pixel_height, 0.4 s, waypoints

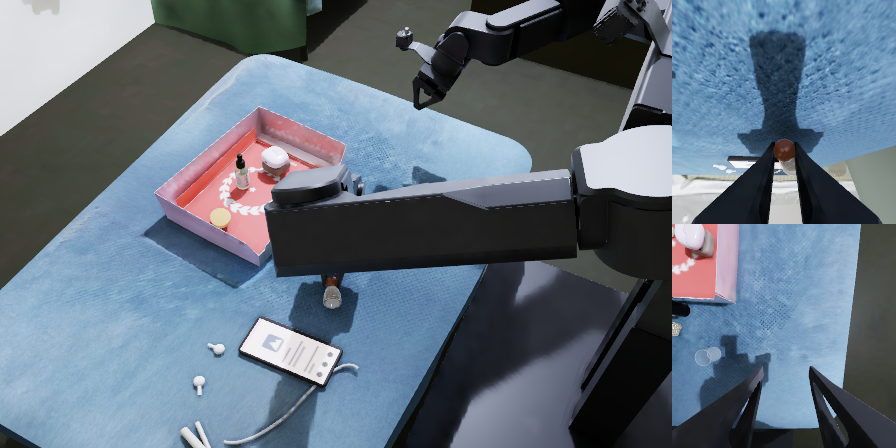R 178 781 1040, -31 94 16, 47 1 88, 51. L -3 903 677, -9 90 -42, 98 -1 -22, 21. Camera 928, 0 74 67, 100 0 0

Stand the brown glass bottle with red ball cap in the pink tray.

R425098147500500500501 L300237093539473527490
